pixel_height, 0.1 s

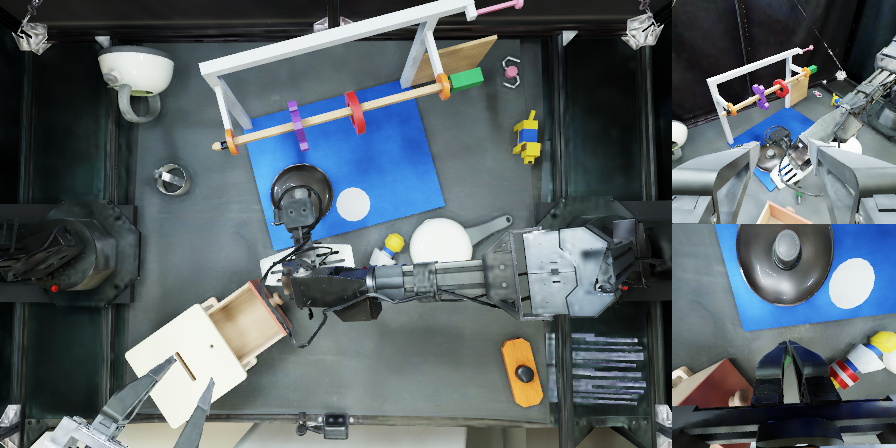R -55 837 -7, -5 97 24, 99 1 16, 0. L -158 476 -131, 47 34 82, 87 -1 -50, 40. Camera 870, -1 100 6, 100 1 0

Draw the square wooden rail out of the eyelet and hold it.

R309254031504496501500 L188378394500500500499
